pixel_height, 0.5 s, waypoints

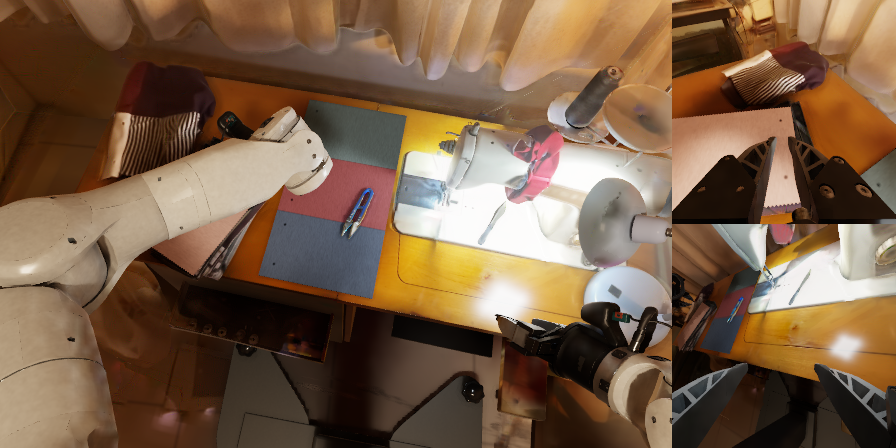R 277 728 143, -42 70 57, 87 49 3, 82. L -190 728 437, -50 75 43, 64 -1 77, 15. Camera 800, -1 92 40, 100 1 0

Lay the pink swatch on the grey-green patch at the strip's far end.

R480294068497501485500 L237158062499487499499
